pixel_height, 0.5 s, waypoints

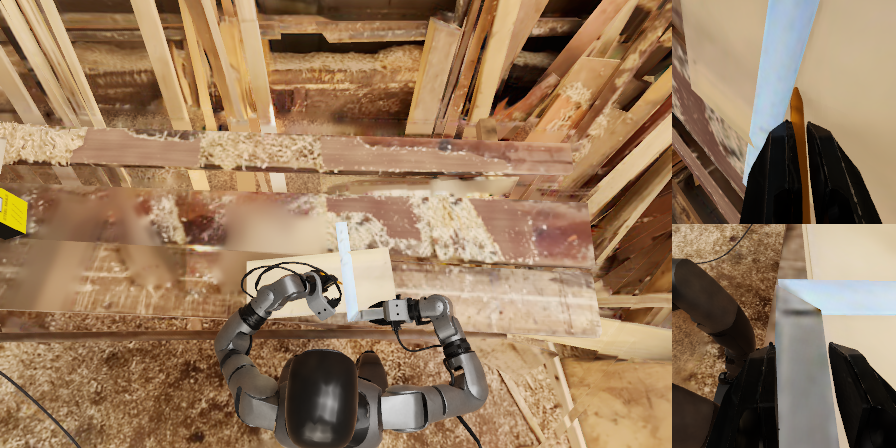R 102 1068 126, -86 50 -4, -8 -6 99, 28. L -1 1054 212, 58 77 25, -70 63 -32, 7. Camera 1100, 1 94 33, 100 -1 0

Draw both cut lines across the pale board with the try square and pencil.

R373314032500500500472 L334292044500499502493
